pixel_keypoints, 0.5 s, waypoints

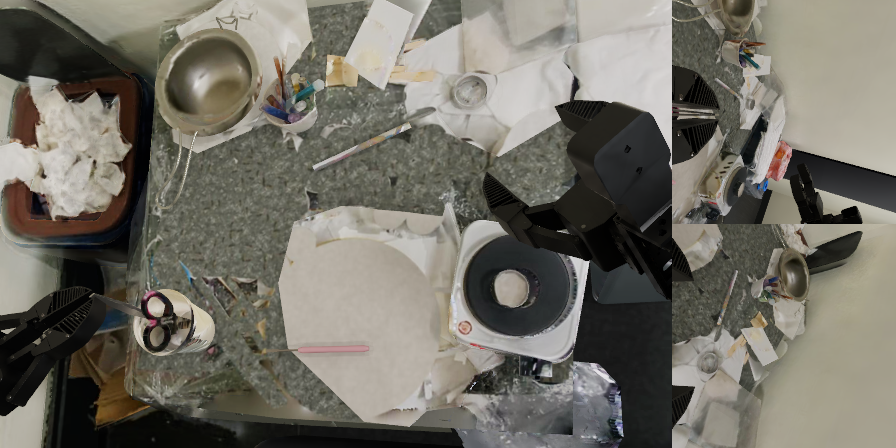R 166 -67 671, -41 -46 79, 73 -69 -2, 80. L -255 84 785, 83 -55 3, 49 72 -49, 8. Camera 859, -26 -24 -94

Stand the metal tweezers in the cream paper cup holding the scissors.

R782475500644446500730325500 L180724533278640536271619531
